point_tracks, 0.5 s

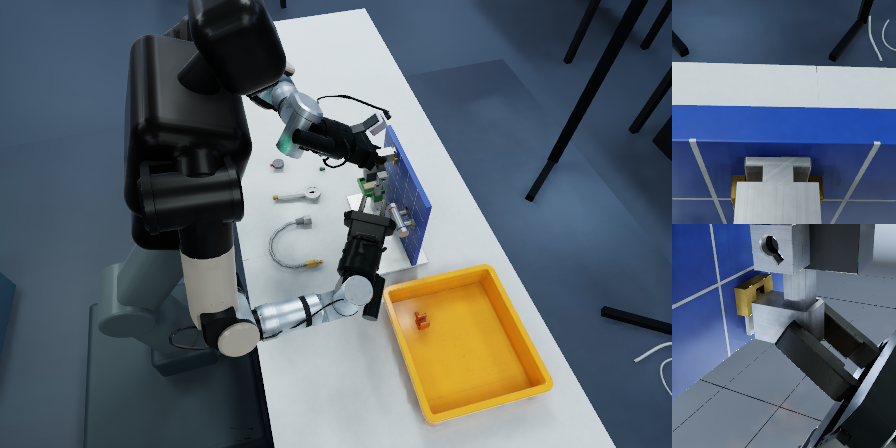R 92 -50 1107, 25 -86 45, -97 -22 12, 36. L 112 -179 1186, 80 15 58, 26 78 -57, 26. Camera 1114, 0 -59 -81
0: (363.0, 247.0, 1.053)
1: (385.2, 205.7, 1.103)
2: (362.5, 200.8, 1.110)
10: (342.6, 143.4, 1.116)
11: (381.9, 161.4, 1.173)
12: (376.3, 149.1, 1.199)

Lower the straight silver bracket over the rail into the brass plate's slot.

0: (363.0, 246.9, 1.053)
1: (385.3, 205.6, 1.103)
2: (362.4, 200.7, 1.110)
10: (342.6, 145.0, 1.121)
11: (380.2, 159.4, 1.185)
12: (377.8, 154.1, 1.196)
